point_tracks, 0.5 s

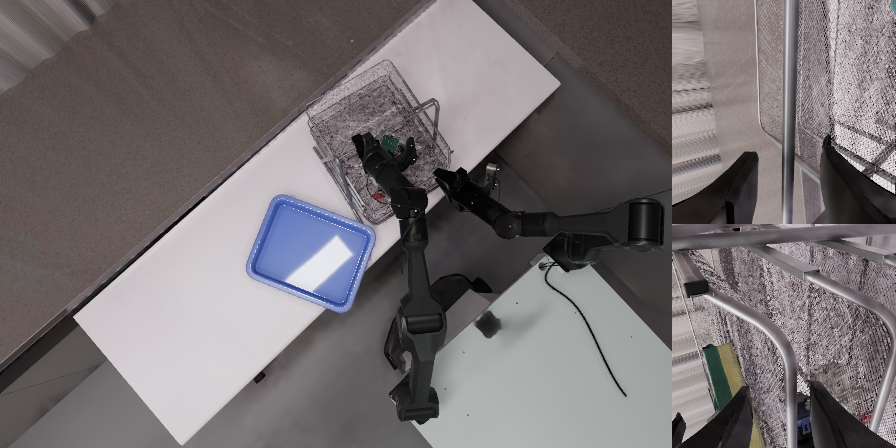R 271 -125 1151, -62 -58 53, 22 51 83, 31. L 59 -194 1069, -44 -65 62, 26 57 78, 34. Camera 1288, 0 -14 -99
0: (476.2, 201.5, 1.088)
1: (439.7, 170.0, 1.130)
2: (440.2, 181.8, 1.172)
10: (385.4, 172.4, 0.995)
11: (362.8, 151.5, 1.090)
12: (357.9, 135.6, 1.048)

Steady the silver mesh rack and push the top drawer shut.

0: (501.5, 224.4, 1.051)
1: (462.1, 187.0, 1.076)
2: (462.1, 206.7, 1.151)
10: (393.1, 186.5, 0.959)
11: (367.5, 164.8, 1.057)
12: (363.3, 143.9, 1.001)
